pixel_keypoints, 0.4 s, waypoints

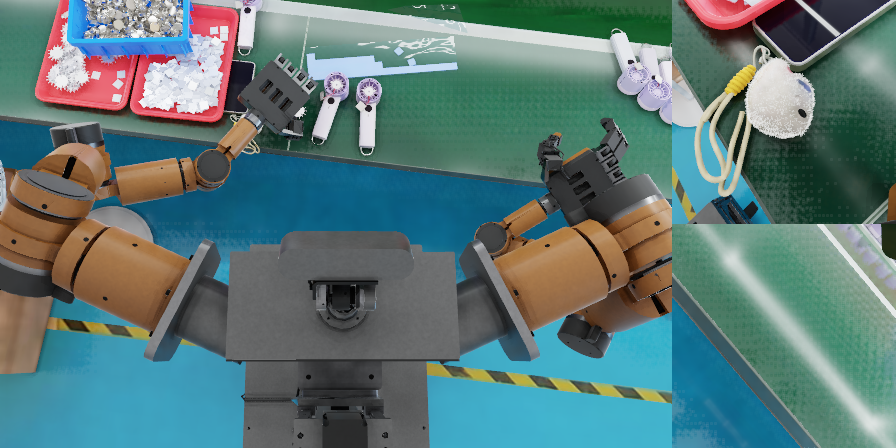R 564 -199 1308, 0 -63 78, -100 2 1, 92, tips -95 -65 156, -133 -160 151, -109 -180 149, -37 -91 43, -19 -109 35. L -112 -304 1440, -9 11 99, 5 -99 12, 63, tips -95 72 151, -111 135 153, -88 155 152, -37 90 43, -18 109 35. Camera 1358, 1 -23 -97

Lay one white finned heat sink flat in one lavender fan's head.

R756415500760373500716375500i500500500m500501500r500500500l500500500 L459304508459308507457349508t500500500i500499500m501499500r500500499l500500500
